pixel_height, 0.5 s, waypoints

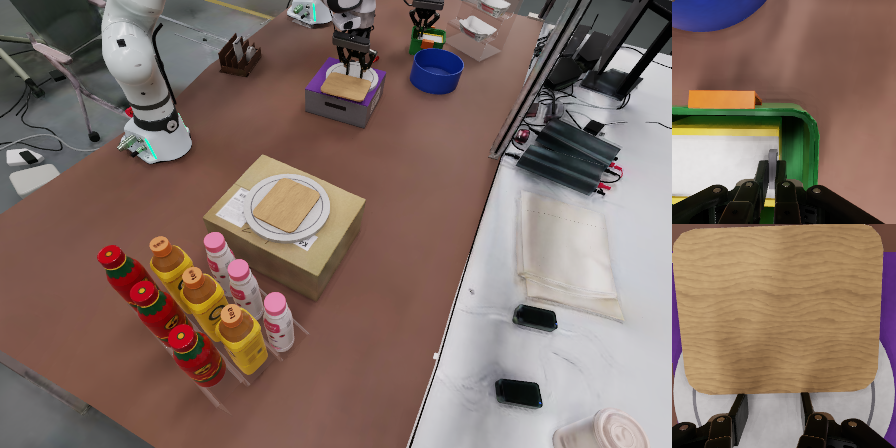R 109 719 1201, -1 100 -1, -95 0 32, 48. L 419 765 1628, 1 100 -1, -98 1 19, 6. Camera 841, 5 80 59, 100 -6 0

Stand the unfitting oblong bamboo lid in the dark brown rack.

R351076117501497501500 L420034072501500501494
